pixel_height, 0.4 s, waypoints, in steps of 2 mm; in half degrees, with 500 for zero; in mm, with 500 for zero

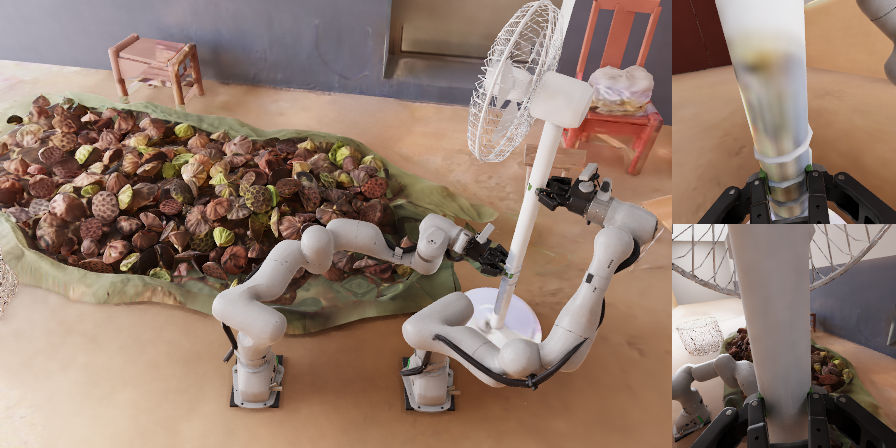R 584 1242 1353, -82 4 57, 57 0 82, 36. L 596 1628 1340, 81 12 -57, -57 -1 -82, 36. Camera 1999, 0 72 69, 100 0 0

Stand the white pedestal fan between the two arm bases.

R536179389501501501464 L514267196500500500464
